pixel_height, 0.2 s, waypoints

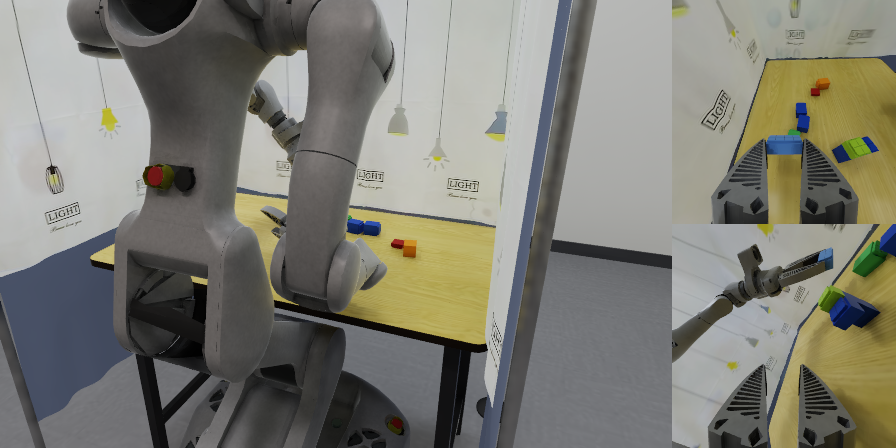R -162 436 1098, -59 -1 80, 31 92 24, 60. L -12 425 1322, 61 77 -17, -31 4 -95, 65. Camera 529, 0 38 93, 100 0 0

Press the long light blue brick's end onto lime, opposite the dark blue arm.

R271221091500500500501 L326188110494492472460
